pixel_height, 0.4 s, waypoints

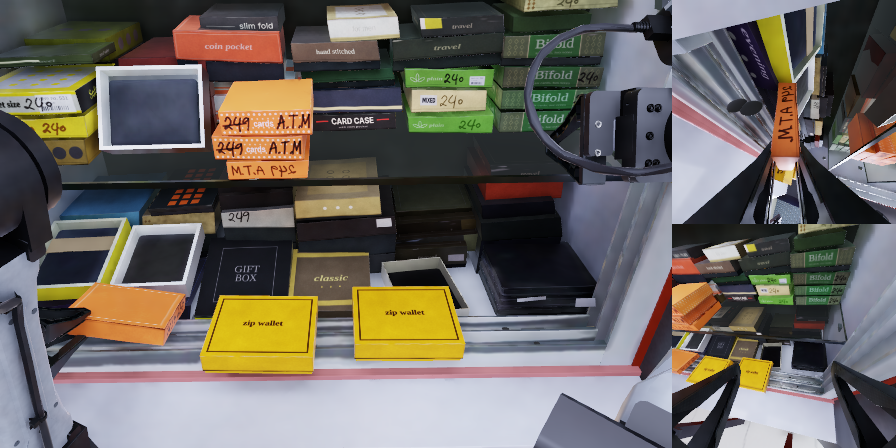R 238 174 415, -21 43 88, 98 8 20, 98. L -298 397 428, 43 33 84, 19 -94 28, 24. Camera 495, 0 52 85, 100 1 0

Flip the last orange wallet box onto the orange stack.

R607143322500499500500 L073314113504497494488
